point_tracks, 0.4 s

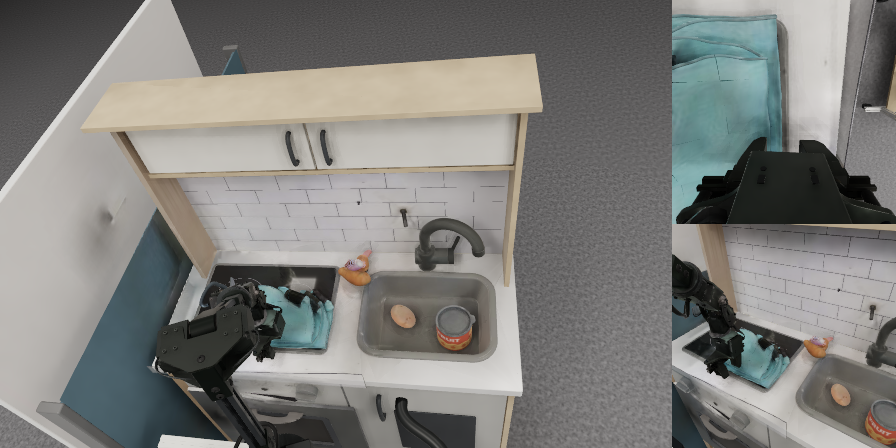R -118 214 962, 17 66 74, -17 75 -63, 27. Camera 855, -18 -65 -74
0: (251.3, 306.7, 0.874)
1: (273.5, 331.5, 0.977)
2: (267.1, 354.7, 0.947)

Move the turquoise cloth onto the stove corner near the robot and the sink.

0: (245.9, 296.0, 0.853)
1: (269.6, 322.0, 0.956)
2: (263.1, 345.8, 0.926)
